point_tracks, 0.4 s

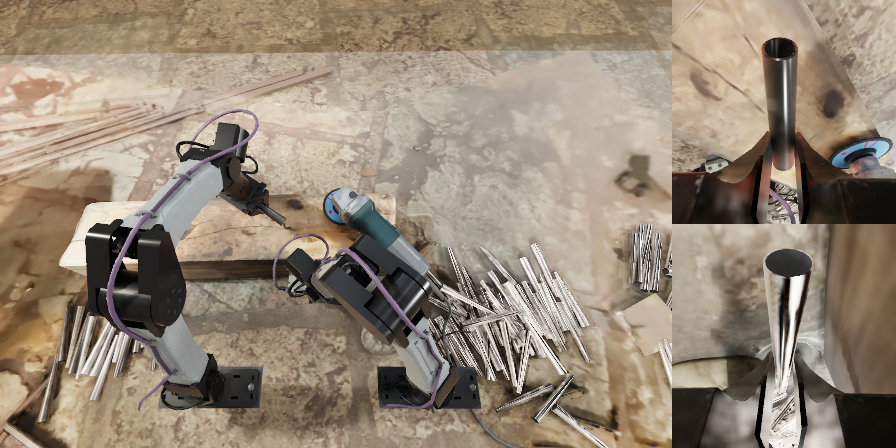R 23 180 913, 8 21 97, 13 -97 20, 15. L -184 -43 830, 1 16 99, 56 -82 13, 18. Camera 808, -1 -42 -91
0: (341.7, 289.7, 0.797)
1: (343.8, 297.3, 0.910)
2: (345.5, 284.3, 0.917)
10: (247.8, 194.3, 0.711)
11: (265.5, 200.2, 0.832)
12: (256.4, 212.6, 0.827)

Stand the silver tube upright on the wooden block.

0: (327.3, 296.5, 0.805)
1: (332.5, 308.4, 0.912)
2: (334.1, 301.0, 0.919)
10: (234.1, 200.3, 0.707)
11: (248.0, 197.2, 0.827)
12: (242.4, 203.2, 0.827)
